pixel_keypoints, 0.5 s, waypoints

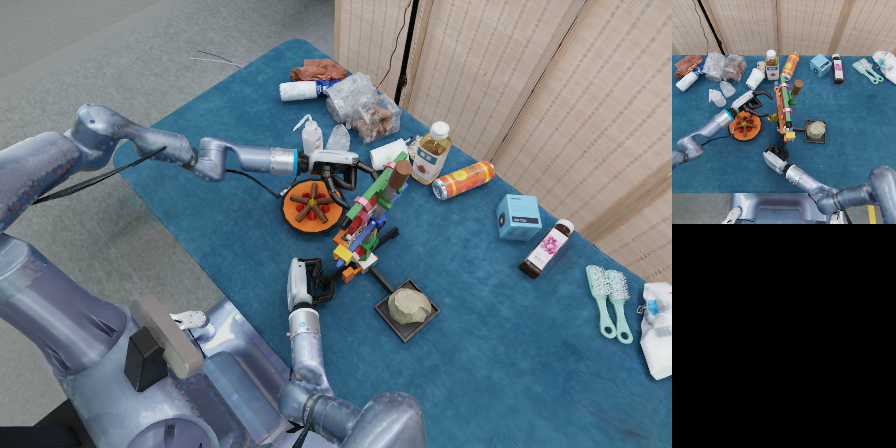R -14 128 876, 66 4 75, -61 -55 56, 10, tips -6 98 109, -20 112 139, -24 79 88, -41 80 80, -57 82 66. L 50 -53 804, 52 78 -35, 85 -46 24, 66, tips 3 89 132, 19 142 151, 19 78 80, 37 82 73, 54 83 64. Camera 850, 0 -46 -89

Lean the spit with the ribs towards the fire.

R454606485495597494489590487t500500501i500501500r500500500 L494400500542448501504477499t500500500i500500500
